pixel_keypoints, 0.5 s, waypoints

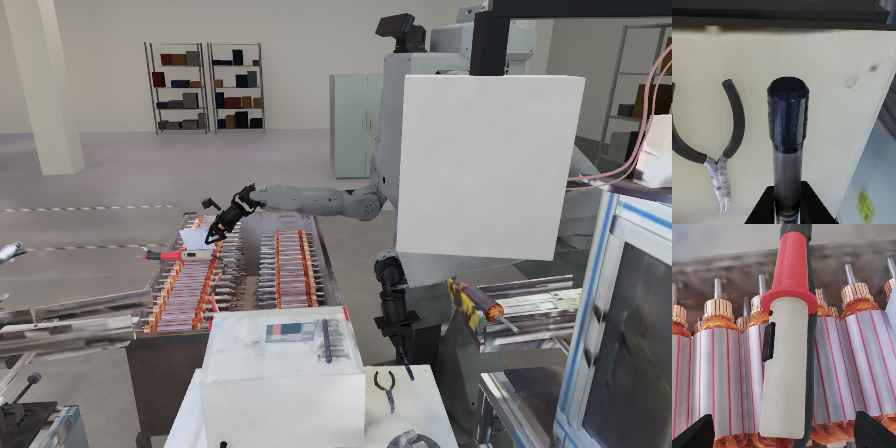R -438 47 1570, -72 66 21, -2 -33 94, 67. L 161 314 1096, 18 98 13, 98 -19 5, 12. Camera 747, 0 -94 -34

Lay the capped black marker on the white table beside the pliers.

R398486500372528497378513503 L560647495573713498565717498
